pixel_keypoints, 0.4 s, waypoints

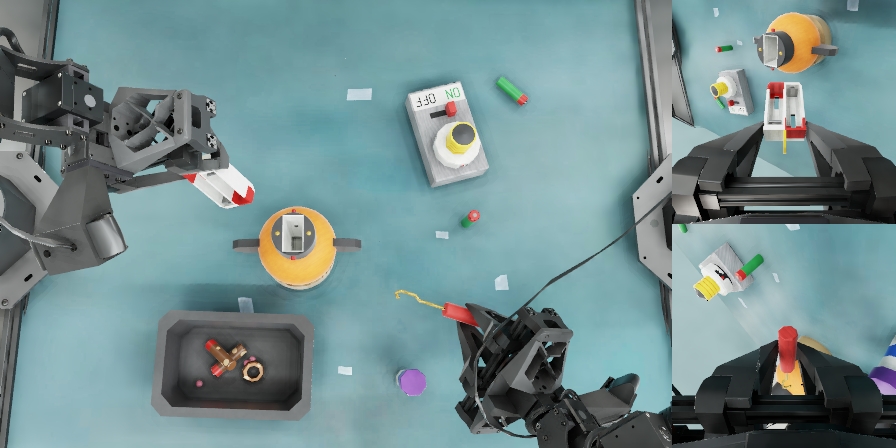R 158 111 671, -29 -57 77, -36 81 46, 15. L -132 -57 567, 50 17 85, -86 17 48, 37. Camera 781, 2 -20 -98

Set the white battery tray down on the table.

R727764508677656541665674522 L345275638427376573440359611
